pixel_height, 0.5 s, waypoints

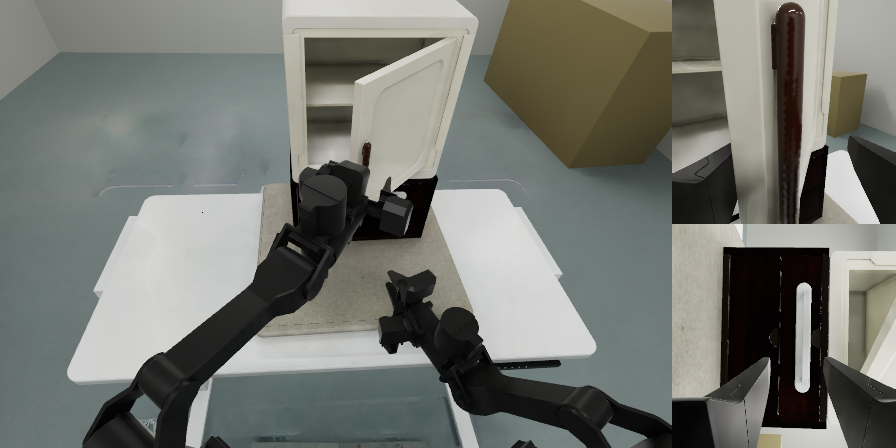R 132 601 431, -44 4 90, -2 -100 3, 34. L 70 386 495, 44 -1 90, 90 0 -44, 62. Camera 778, 2 71 70, 100 -3 0

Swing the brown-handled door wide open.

R392281177500500500502 L384184392500500499501
